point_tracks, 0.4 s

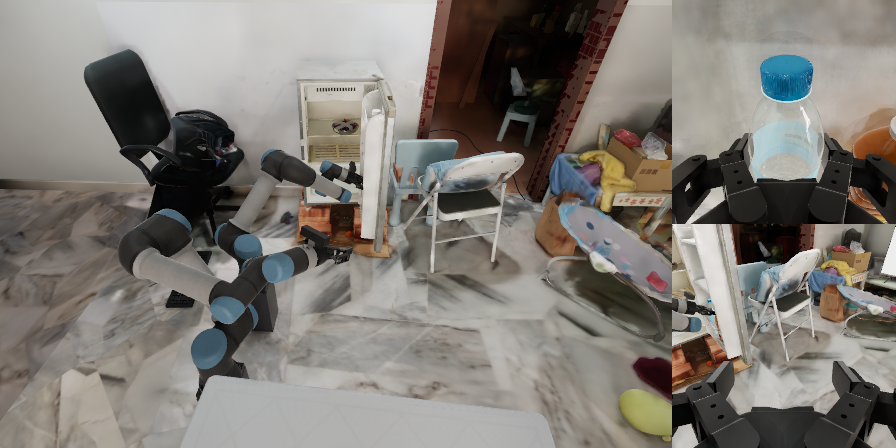R 10 66 1176, 59 -18 79, 78 39 -49, 85. L 189 -222 2106, 88 34 33, 7 59 -81, 57. Camera 1589, 0 -78 -62
0: (315.6, 253.4, 1.081)
1: (326.7, 237.8, 1.202)
2: (351.9, 251.2, 1.150)
10: (350.6, 177.9, 2.066)
11: (369.5, 189.2, 2.075)
12: (367.6, 182.6, 2.137)

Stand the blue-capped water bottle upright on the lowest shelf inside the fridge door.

0: (315.6, 253.3, 1.081)
1: (326.6, 237.7, 1.202)
2: (351.9, 251.2, 1.150)
10: (350.8, 180.8, 2.076)
11: (369.1, 190.3, 2.100)
12: (368.2, 187.0, 2.130)
